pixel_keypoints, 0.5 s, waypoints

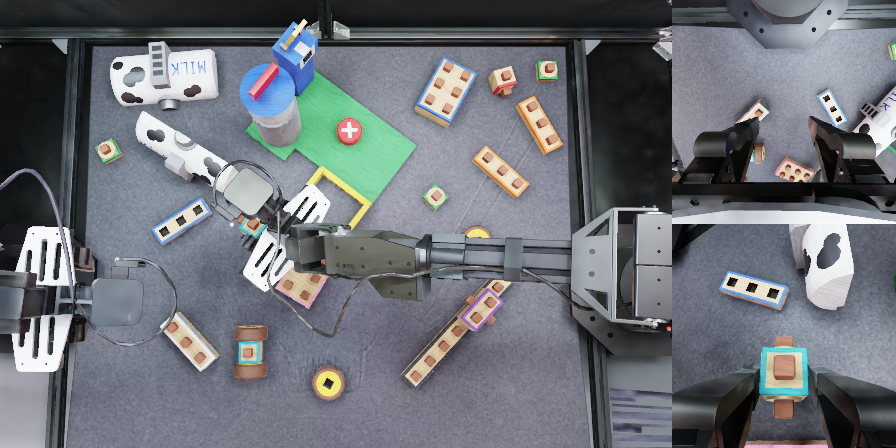R -120 7 760, -57 -11 81, 56 -78 28, 31. L -314 87 647, 1 12 99, 1 -99 12, 53. Camera 844, 0 -12 -99

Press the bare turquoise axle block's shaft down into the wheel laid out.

R490610434448632451460630445 L197606500256556500252649500
